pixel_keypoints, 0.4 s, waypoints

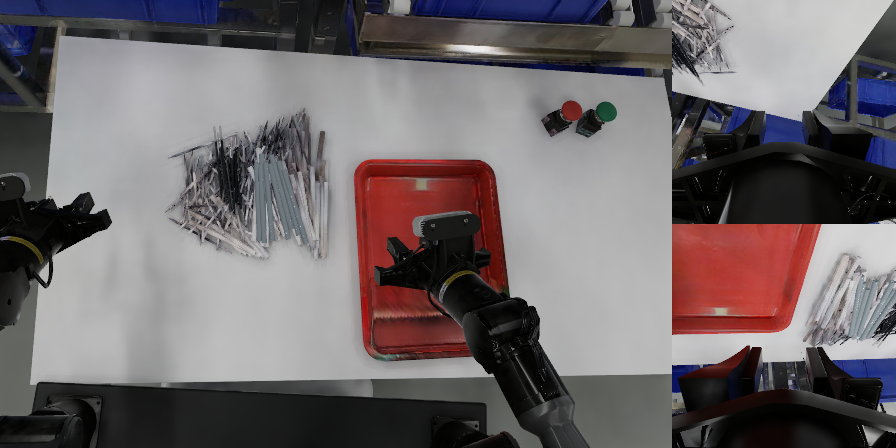R 109 29 730, -31 -39 87, -95 13 -28, 37. L -371 -25 691, -6 -47 88, -99 16 2, 38. Camera 863, 14 -22 -97

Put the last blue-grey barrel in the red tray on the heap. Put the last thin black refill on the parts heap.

R639683562622600548585610556 L173644532176552502222543517
